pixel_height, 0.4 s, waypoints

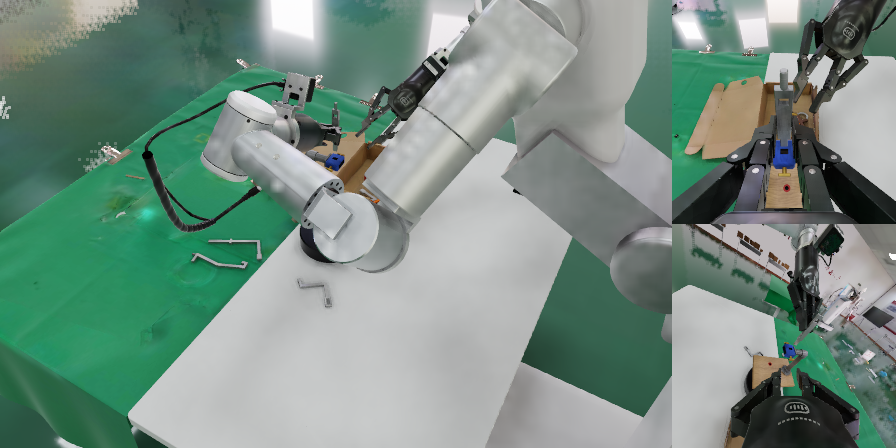R 68 769 1099, -73 56 -40, -67 -48 56, 31. L -6 705 1029, 38 51 77, 90 1 -44, 15. Camera 1033, 0 68 73, 100 0 0

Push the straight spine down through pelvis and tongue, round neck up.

R369140262499500499499 L332136316500500499486
